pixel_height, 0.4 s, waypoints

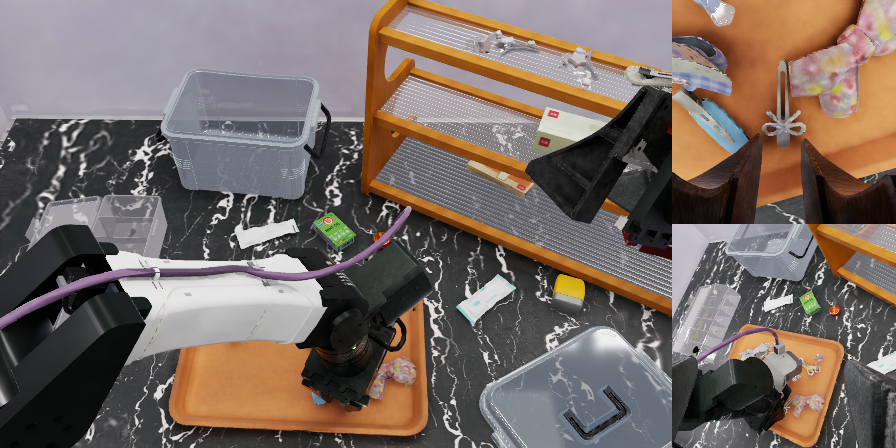R 204 373 375, -42 21 88, 82 49 28, 92. L 11 716 340, 13 96 24, 89 -1 -45, 23. Camera 734, 0 76 65, 100 0 0

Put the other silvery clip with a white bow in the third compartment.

R579175362500500500500 L342397016499500501488
